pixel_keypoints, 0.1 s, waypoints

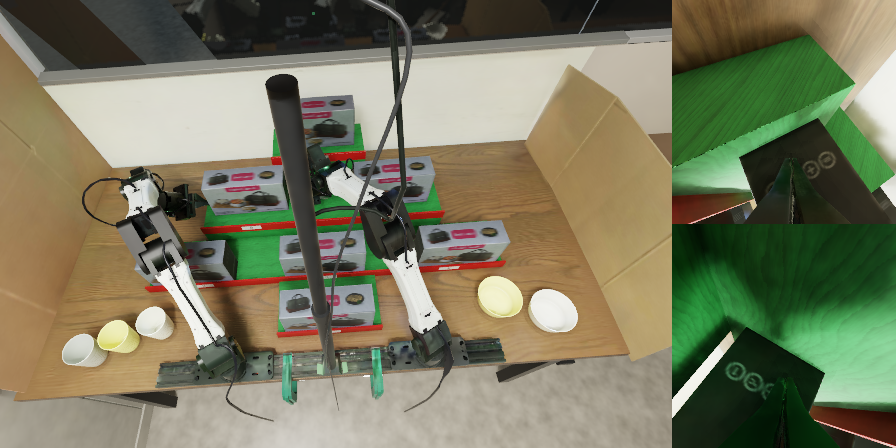R -137 -84 1098, -63 24 74, 26 96 -9, 0. L -412 -64 1095, 58 1 81, -12 -99 10, 0. Camera 972, -3 -54 -84

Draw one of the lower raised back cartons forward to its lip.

R480443501458455502459464502 L336467497371465498372475498
